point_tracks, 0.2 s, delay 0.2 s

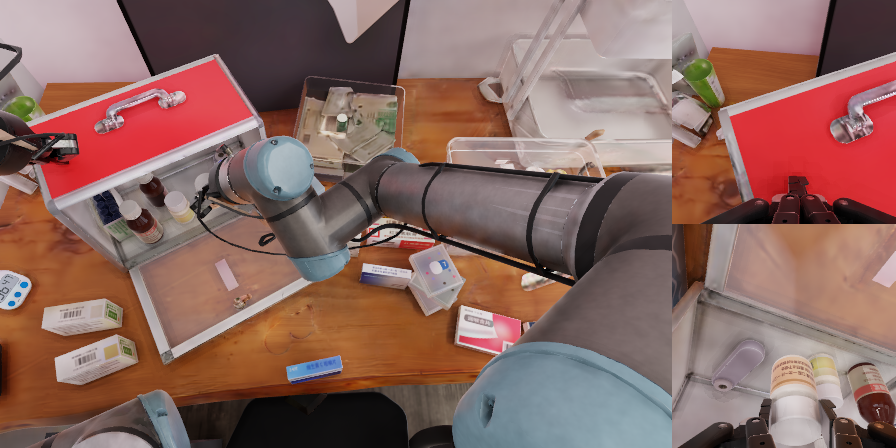R -227 -66 730, -54 0 84, -59 72 -38, 41. L -406 -99 590, -10 -4 99, 99 -13 9, 0. Camera 753, 2 -45 -89
0: (232.4, 181.5, 0.629)
1: (222.7, 176.1, 0.742)
2: (198.9, 199.2, 0.719)
10: (0.2, 144.0, 0.471)
11: (67.0, 155.9, 0.591)
12: (52.6, 157.5, 0.589)

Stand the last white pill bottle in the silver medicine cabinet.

0: (233.7, 181.7, 0.635)
1: (215.5, 183.6, 0.739)
2: (207.6, 191.5, 0.731)
10: (0.7, 145.5, 0.472)
11: (67.4, 157.9, 0.592)
12: (53.1, 159.4, 0.590)
